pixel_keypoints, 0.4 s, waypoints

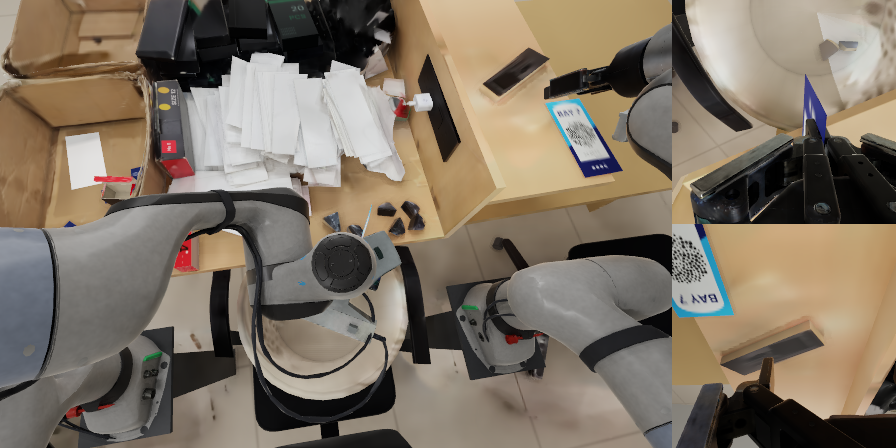R 427 -243 595, -10 -16 98, -99 13 -8, 88. L 30 112 712, 7 20 98, -94 -30 13, 2. Camera 852, 5 -34 -94

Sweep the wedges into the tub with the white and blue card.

L536546513532553510538554512
